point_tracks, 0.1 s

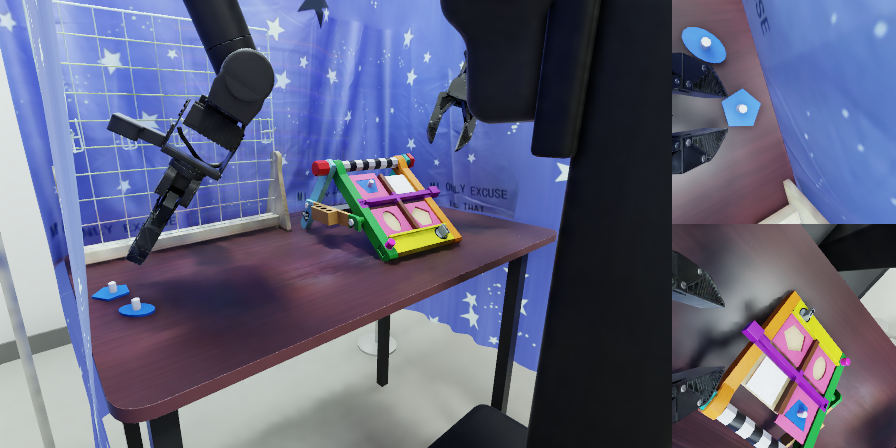R 262 -198 937, -33 94 0, -94 -33 8, 60. L -328 47 630, -54 84 8, -33 -29 90, 32. Camera 281, -1 -96 -27
0: (458.5, 97.6, 0.937)
1: (458.1, 148.7, 0.934)
2: (426.8, 138.5, 0.940)
10: (174.2, 190.8, 0.620)
11: (139.7, 246.8, 0.653)
12: (135.5, 258.3, 0.606)

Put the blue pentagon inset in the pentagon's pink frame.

0: (458.5, 97.6, 0.937)
1: (458.2, 148.7, 0.934)
2: (426.6, 138.5, 0.941)
10: (164.1, 203.0, 0.618)
11: (129.4, 259.1, 0.649)
12: (123.0, 270.5, 0.600)
